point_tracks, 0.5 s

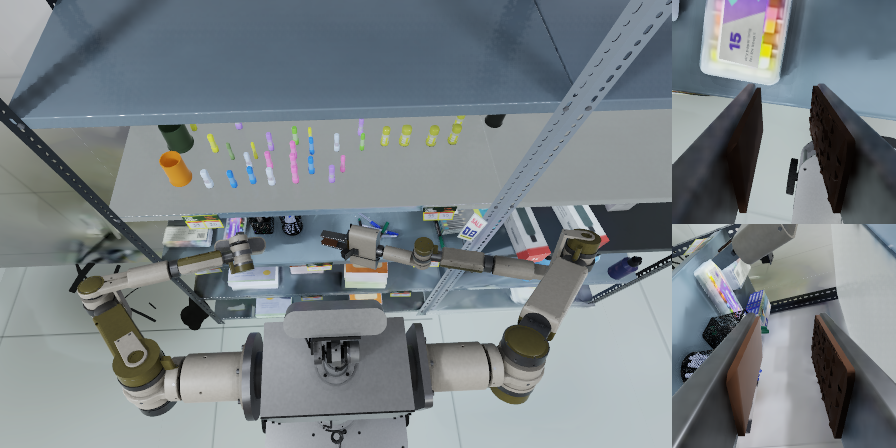R -31 44 1221, -94 -21 28, -6 -71 -71, 26. L -325 98 1368, -19 19 96, 97 -8 21, 24. Camera 1361, 0 -47 -88
0: (363.0, 246.9, 1.187)
1: (326.6, 243.2, 1.238)
2: (325.4, 233.0, 1.205)
10: (241.0, 247.9, 1.253)
11: (248.9, 251.7, 1.373)
12: (235.9, 252.9, 1.364)

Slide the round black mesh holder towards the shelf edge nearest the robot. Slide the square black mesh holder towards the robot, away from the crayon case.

0: (341.4, 245.6, 1.218)
1: (311.1, 234.2, 1.283)
2: (315.1, 222.1, 1.269)
10: (243.8, 247.4, 1.283)
11: (252.1, 240.7, 1.403)
12: (239.6, 241.9, 1.396)
